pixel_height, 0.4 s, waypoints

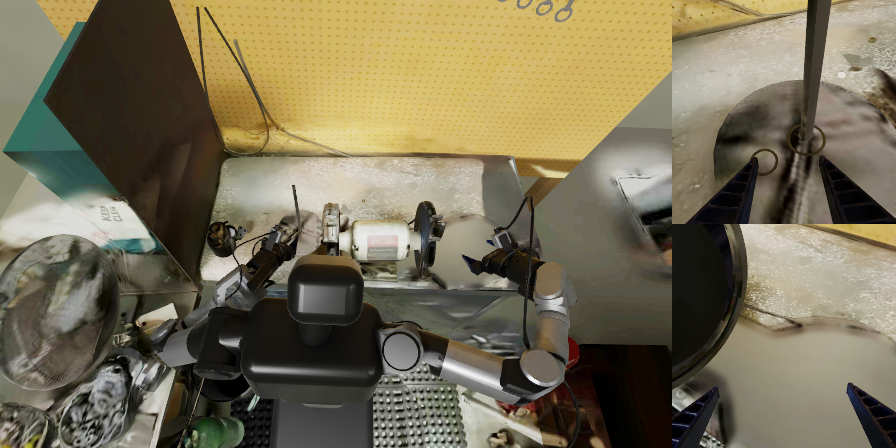R 477 1081 477, -40 62 68, 86 1 50, 103. L -145 1213 584, 41 39 83, 90 0 -44, 51. Camera 1256, 2 89 46, 100 -2 0

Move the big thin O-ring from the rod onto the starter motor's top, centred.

L295237048498503501501
